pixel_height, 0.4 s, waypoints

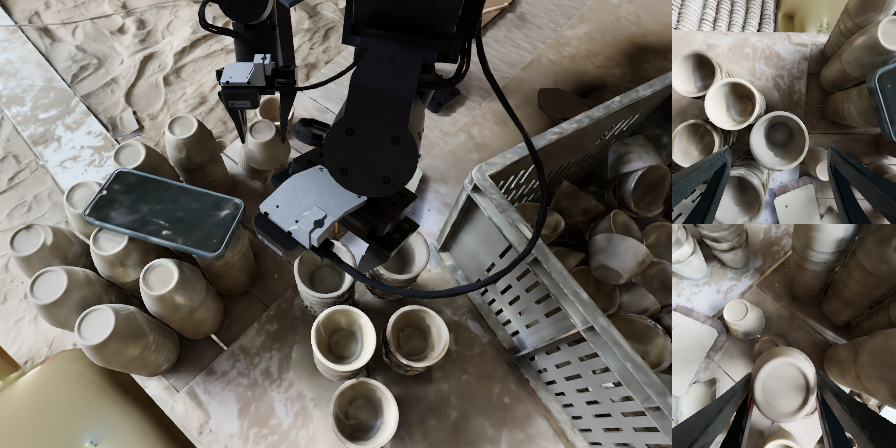R -101 476 385, 1 78 -62, -100 0 -2, 54. L -6 391 172, -29 89 -35, -79 -1 62, 83. Camera 574, 0 89 45, 100 0 0

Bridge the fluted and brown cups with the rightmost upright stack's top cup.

R265138086499501499496 L329255159500499500501
